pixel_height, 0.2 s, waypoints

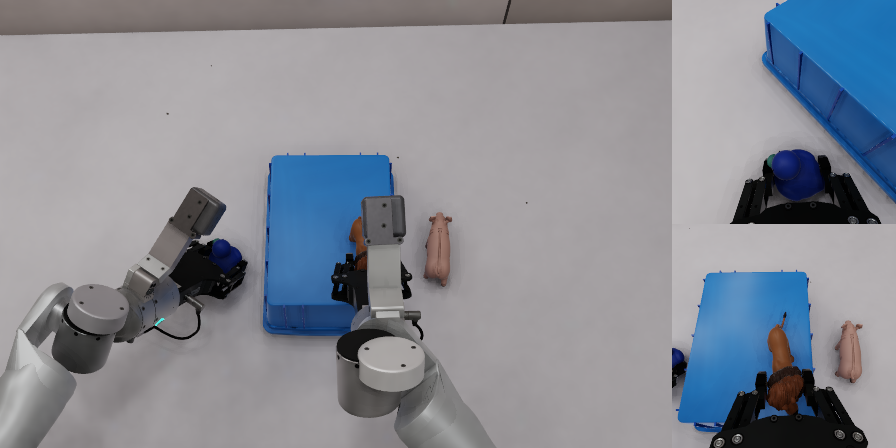R 37 950 413, -5 64 76, 100 1 5, 33. L -146 1059 467, 43 67 61, 82 0 -58, 42. Camera 1078, 0 90 44, 100 0 0

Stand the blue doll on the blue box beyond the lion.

R368264125500500499522 L224258020500500500483
